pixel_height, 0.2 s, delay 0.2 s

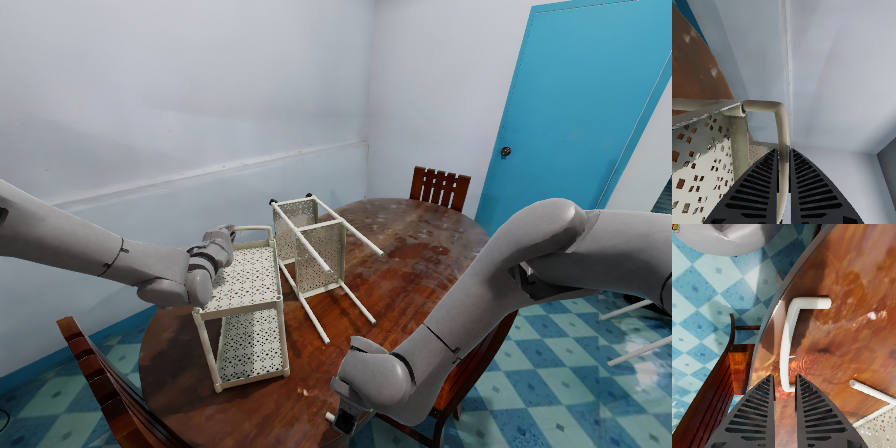R 81 669 433, 12 85 51, -89 -14 44, 27. L -316 396 733, -9 15 98, -7 -99 15, 14. Base. Camera 729, 1 45 89, 100 -1 0

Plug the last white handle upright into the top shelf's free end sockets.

R365383060500500500501 L233234322500500499486
